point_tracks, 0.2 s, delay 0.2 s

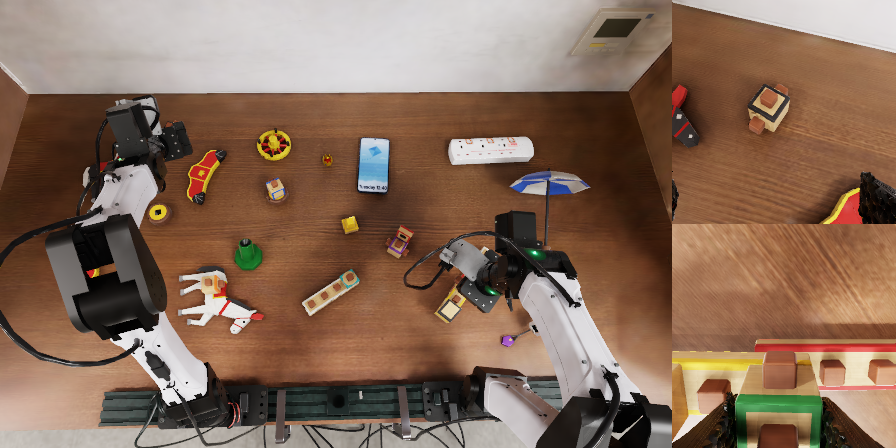R 268 124 812, -11 24 96, 64 -72 26, 31. L -382 -189 875, -21 -44 87, 96 -25 11, 85. Camera 860, 1 -39 -92
0: (498.1, 278.9, 0.696)
1: (461.3, 295.2, 0.805)
2: (475.5, 275.9, 0.818)
10: (150.6, 152.8, 0.771)
11: (185.1, 131.8, 0.881)
12: (136.5, 142.7, 0.870)

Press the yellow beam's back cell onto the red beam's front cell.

0: (497.0, 278.9, 0.702)
1: (465.1, 290.9, 0.814)
2: (470.5, 283.5, 0.819)
10: (150.7, 152.9, 0.771)
11: (185.2, 131.8, 0.881)
12: (136.5, 142.8, 0.870)
